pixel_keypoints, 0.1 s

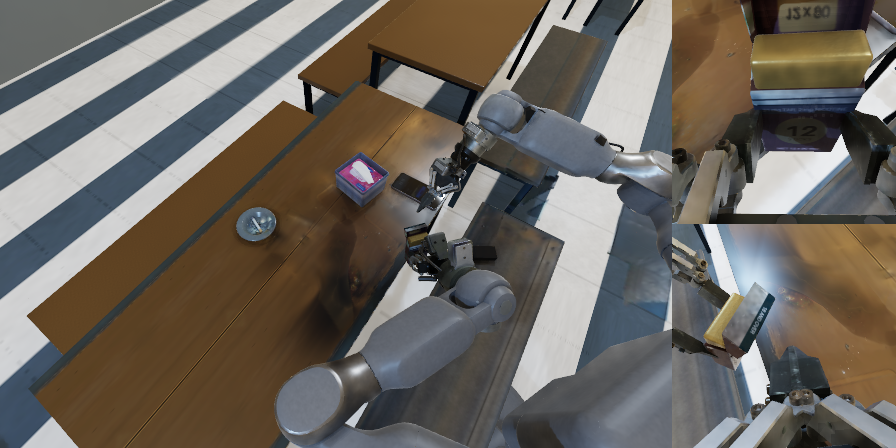R 219 -36 873, -57 76 32, -65 -65 40, 0. L 218 71 881, -18 -21 96, 97 -21 13, 48. Camera 1225, 0 -52 -85

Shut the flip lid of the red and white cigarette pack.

R611426501584485501578477501 L602562500586539497577542503
